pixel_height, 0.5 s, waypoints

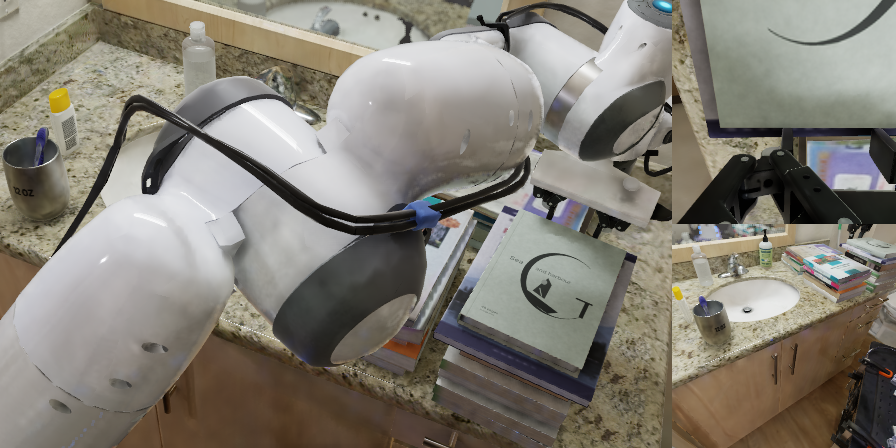R 372 654 720, 7 99 13, -87 -1 49, 60. Camera 813, 6 68 73, 100 -8 0

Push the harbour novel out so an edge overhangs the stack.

R569234164499500500501
